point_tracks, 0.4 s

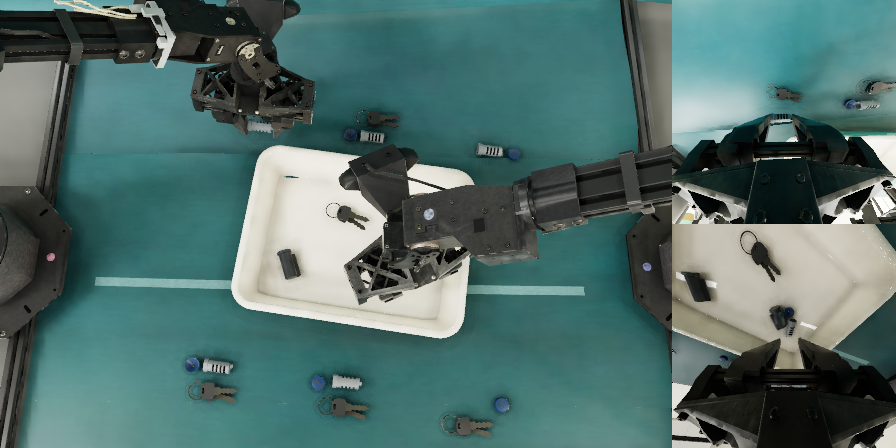R 93 63 762, 4 29 96, 92 -38 7, 30. L -105 -137 840, 0 31 95, 99 12 -4, 35. Camera 797, -2 -29 -96
0: (417.9, 249.8, 0.647)
1: (391.5, 281.3, 0.760)
2: (427.6, 266.1, 0.763)
10: (248.7, 79.0, 0.726)
11: (279.9, 127.5, 0.839)
12: (240.6, 122.8, 0.841)

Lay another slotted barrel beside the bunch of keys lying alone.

0: (416.4, 254.6, 0.674)
1: (390.5, 284.2, 0.786)
2: (424.8, 269.4, 0.791)
10: (250.4, 85.3, 0.745)
11: (278.5, 131.1, 0.859)
12: (244.5, 128.2, 0.860)
